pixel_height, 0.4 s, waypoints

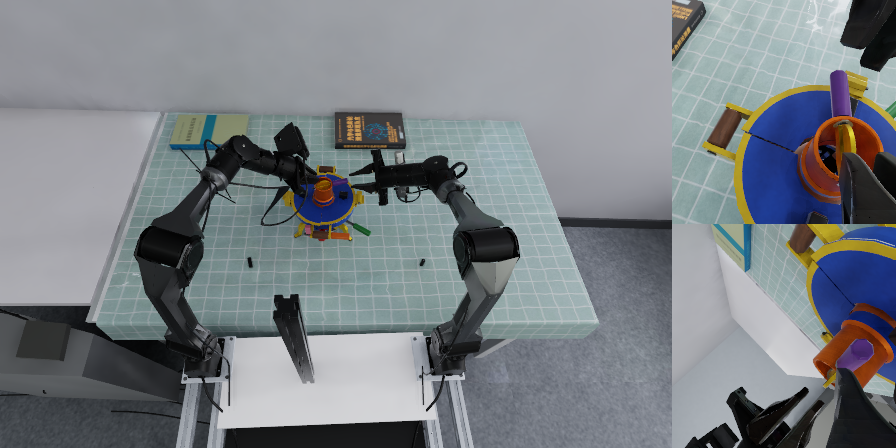R 66 744 594, -84 48 25, 19 70 -69, 25. L -49 722 583, 70 67 23, 32 0 -95, 10. Camera 968, 1 85 52, 100 -2 0

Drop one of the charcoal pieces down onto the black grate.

R378225218501487453501 L312177249500501501499
